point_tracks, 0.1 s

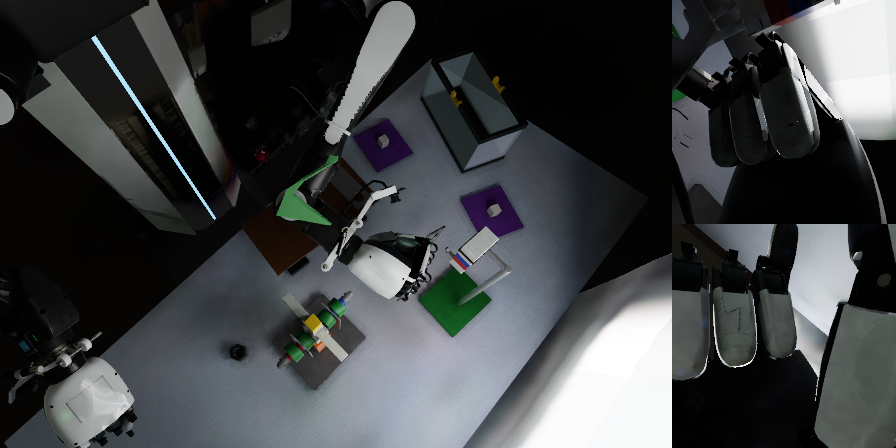R -364 289 669, 8 30 95, -62 -73 28, 44, tips 39 102 69, 40 34 75, 23 74 8, 39 72 -5, 53 72 -17. L 149 46 742, 55 10 83, 53 73 -44, 1, tips 32 -87 67, 31 -58 69, 19 -74 9, 32 -73 -5, 47 -73 -20. Camera 857, 0 -36 -93
0: (48.4, 419.6, 0.555)
1: (113.1, 426.6, 0.660)
2: (93.8, 391.5, 0.678)
3: (0.039, 0.102, 0.069)
4: (0.040, 0.034, 0.075)
5: (0.023, 0.074, 0.008)
6: (0.039, 0.072, -0.005)
7: (0.053, 0.072, -0.017)
10: (391.5, 246.8, 0.643)
11: (425.9, 255.2, 0.738)
12: (418.3, 245.9, 0.747)
13: (0.032, -0.087, 0.067)
14: (0.031, -0.058, 0.069)
15: (0.019, -0.074, 0.009)
16: (0.032, -0.073, -0.005)
17: (0.047, -0.073, -0.020)

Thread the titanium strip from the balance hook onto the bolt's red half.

0: (48.5, 419.6, 0.555)
1: (114.2, 428.2, 0.660)
2: (93.1, 389.8, 0.679)
10: (381.2, 246.4, 0.602)
11: (414.7, 263.5, 0.698)
12: (407.2, 254.6, 0.708)
